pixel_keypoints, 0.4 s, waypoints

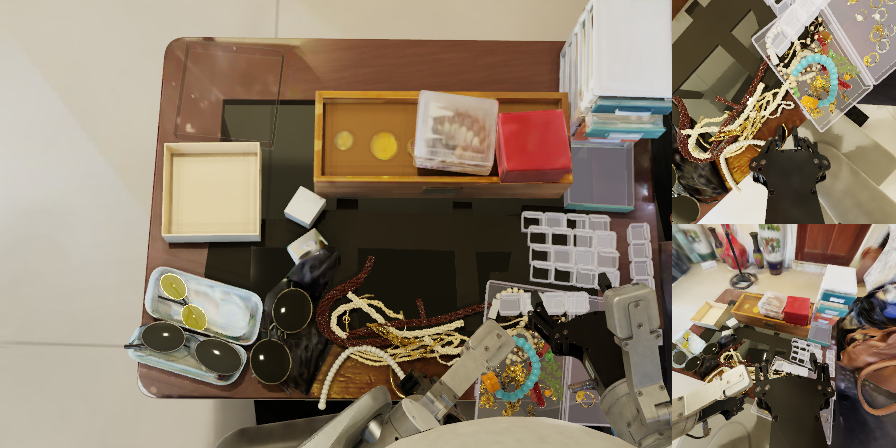R 257 78 1082, -22 -66 72, 97 -25 7, 69. L 129 210 1244, 27 -6 96, 72 68 -16, 18. Camera 1272, 0 -23 -97

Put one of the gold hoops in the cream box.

L585785500612766500592738500
